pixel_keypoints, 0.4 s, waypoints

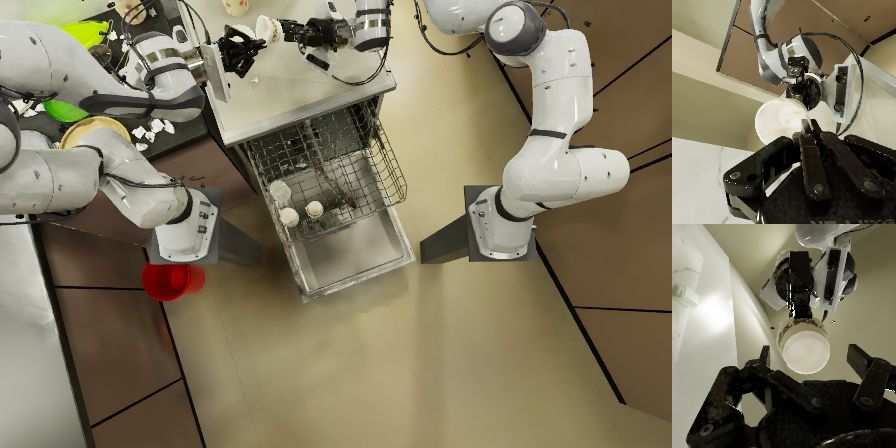R -157 -497 980, -78 26 -57, 60 58 -55, 87. L -194 -464 980, 80 -46 38, 3 66 75, 6. Camera 1129, 0 -18 -98

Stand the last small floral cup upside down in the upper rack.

R473216494425203496447223491 L383253500426238497425227503
